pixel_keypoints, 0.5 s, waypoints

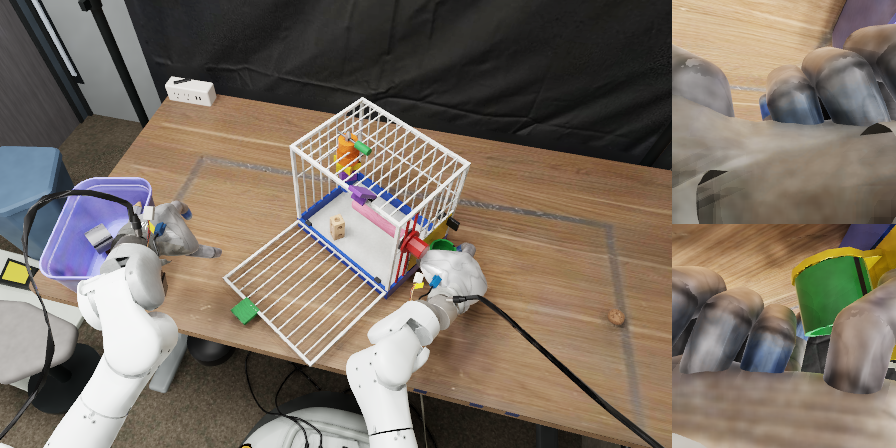R 219 71 958, -12 -11 99, -99 11 -11, 64, tips -53 -133 220, -58 -216 221, -19 -163 137, 1 -168 131, 22 -172 125. L -259 30 852, 27 39 88, -65 -60 47, 92, tips -53 115 214, -58 226 215, -11 152 137, 10 155 132, 31 158 127. Camera 880, 0 -60 -80

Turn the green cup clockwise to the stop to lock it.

R628569500626547501584555500t500499500i500500500 L322484500345496501378554499i500500500r500500500
